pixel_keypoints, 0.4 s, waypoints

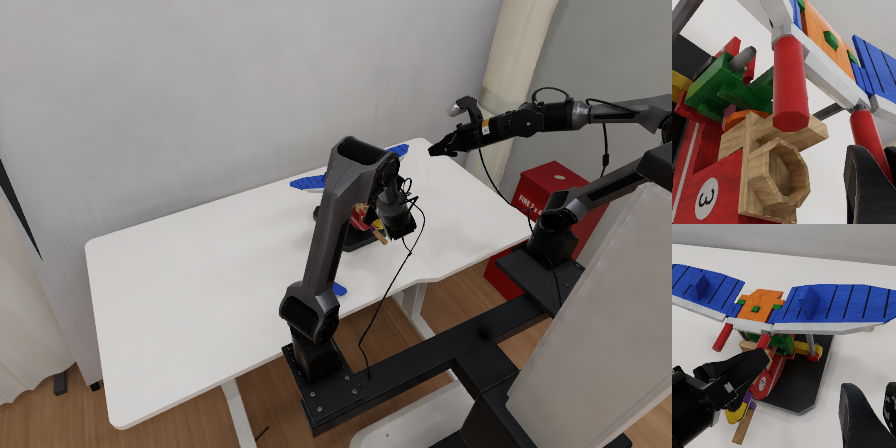R 246 -184 1000, -68 16 72, 63 -38 68, 16. L 106 -87 1066, -13 -38 91, 59 -77 -24, 12. Camera 840, 0 -73 -68

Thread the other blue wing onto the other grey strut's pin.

R645366500597391503602387498 L548476505542445503537454502
